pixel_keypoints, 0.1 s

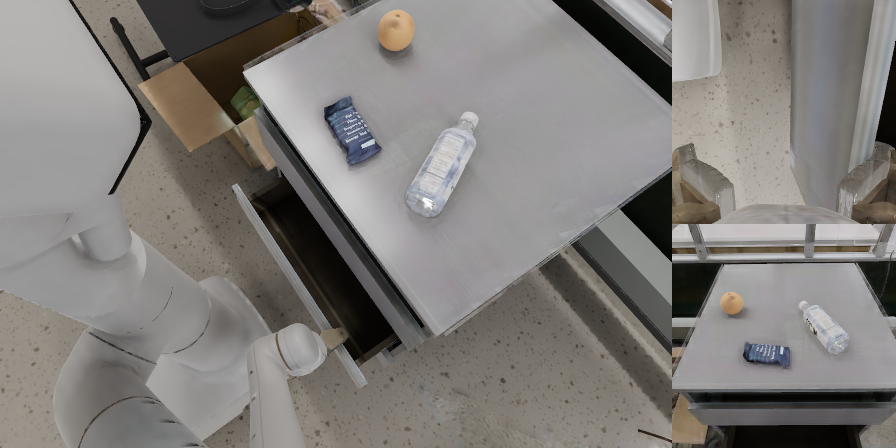R -42 311 1052, 20 27 94, 81 -59 -1, 148. Camera 685, 0 -36 -93

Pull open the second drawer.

R448714479436742476487687485
